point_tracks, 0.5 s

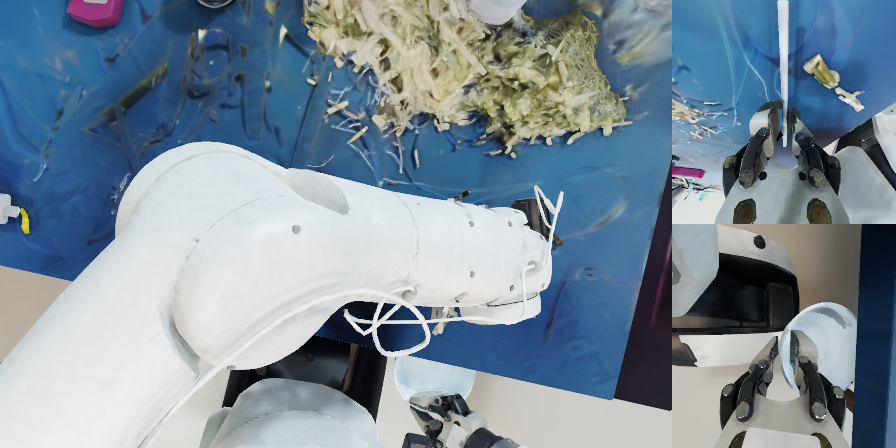R 127 275 933, -62 -33 71, 22 -94 -24, 15. L 141 28 826, -4 -5 100, 17 98 6, 6. Camera 855, 4 4 -100
0: (479.1, 447.8, 0.847)
1: (415.1, 411.7, 0.937)
2: (420.9, 391.9, 0.929)
10: (460.2, 252.9, 0.706)
11: (440.5, 253.6, 0.826)
12: (437.4, 234.9, 0.825)

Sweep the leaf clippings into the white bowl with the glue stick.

0: (479.1, 447.9, 0.847)
1: (416.3, 407.5, 0.935)
2: (419.6, 396.2, 0.931)
10: (462.6, 241.7, 0.709)
11: (440.0, 242.7, 0.830)
12: (442.6, 228.4, 0.829)
